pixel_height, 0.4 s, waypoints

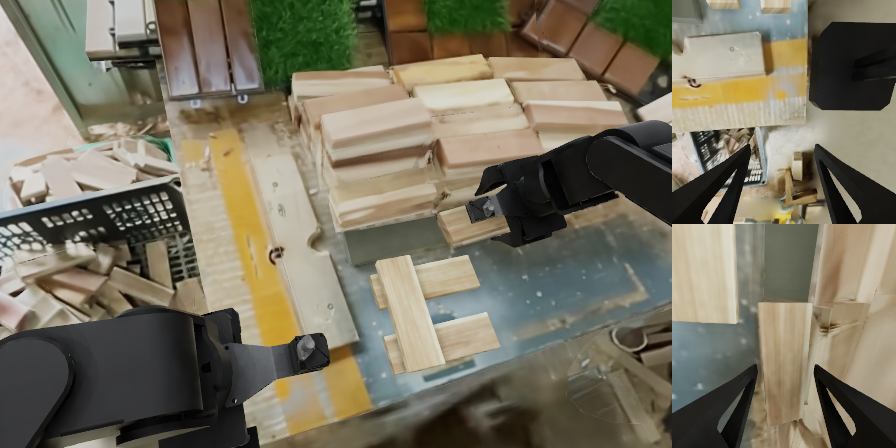R 295 553 309, -21 96 18, -33 -24 91, 65. L -47 468 51, 19 98 5, 24 0 -97, 72. Camera 583, 11 89 45, 99 -12 0

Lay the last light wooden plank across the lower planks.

R491217027499500500470 L230392116500500500501
